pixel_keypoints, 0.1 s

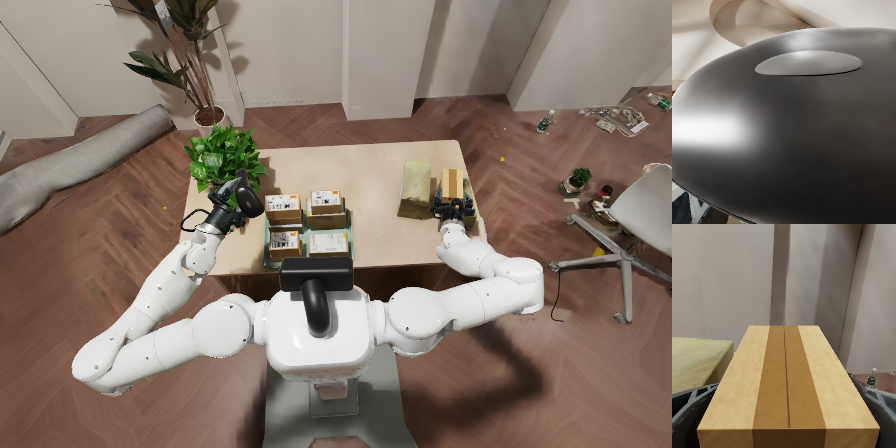R 420 -110 1311, 17 -77 62, 98 10 -15, 72. L -281 -112 1090, 44 -80 41, 43 59 69, 50. Camera 1256, -2 -49 -87

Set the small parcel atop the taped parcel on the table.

R598483485592445485607446487 L385492500410449486405441515
